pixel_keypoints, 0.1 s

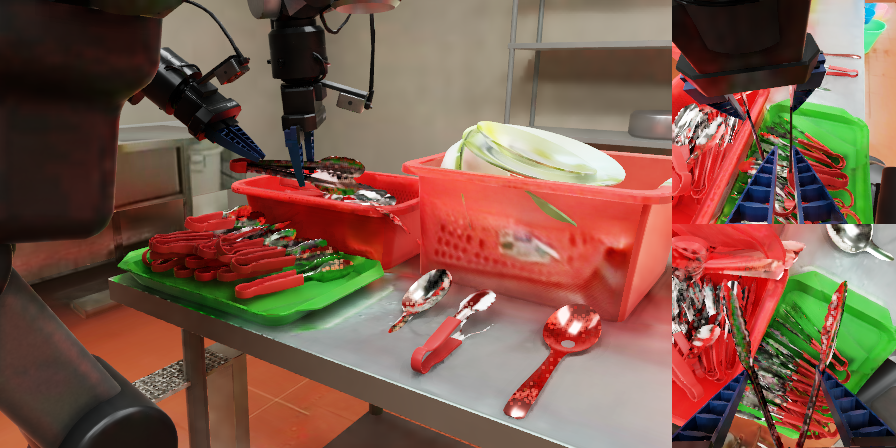R -51 -86 987, 8 94 34, -14 35 -93, 76. L -133 -114 975, 79 62 -4, -30 32 -90, 15. Camera 352, 0 -97 -26

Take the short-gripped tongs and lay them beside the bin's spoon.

R463315500474414489465432512 L358324506408394503419387507
